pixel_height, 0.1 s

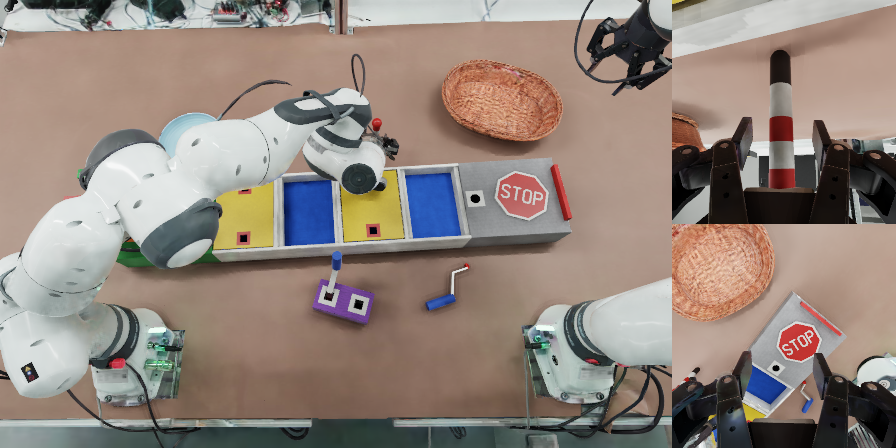R 510 645 529, 0 100 -1, 65 -1 -76, 57. L 86 954 609, 17 68 72, -97 -1 24, 50. Camera 1036, -2 94 34, 100 2 0

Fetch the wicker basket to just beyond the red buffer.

R605080390500500500501 L377132090501500499501
